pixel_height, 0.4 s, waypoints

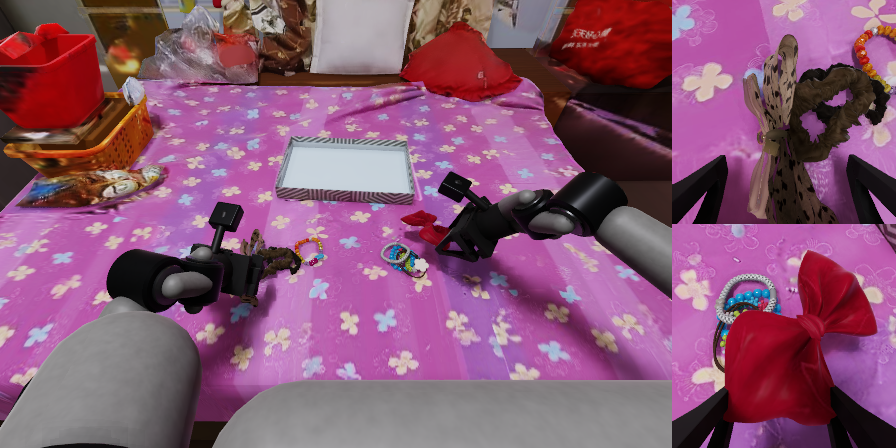R 210 483 417, -49 81 32, 56 1 83, 54. L -180 501 371, 15 76 64, 97 0 -23, 77. Base. Camera 556, 0 72 69, 100 1 0

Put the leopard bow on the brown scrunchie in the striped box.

R447241073500500500495 L238273050499501501502 B500500500
